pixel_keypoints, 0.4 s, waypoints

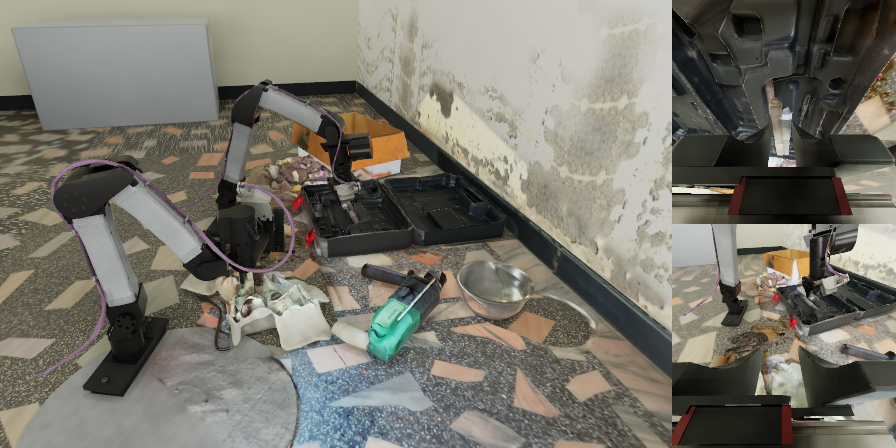R -159 12 1081, 14 -48 87, 99 7 -12, 56. L 29 -70 1427, 17 89 42, -97 23 -9, 30. Camera 729, 0 -88 -48

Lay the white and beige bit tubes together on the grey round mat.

R419548500417506500450509500 L488391473497449430503447428
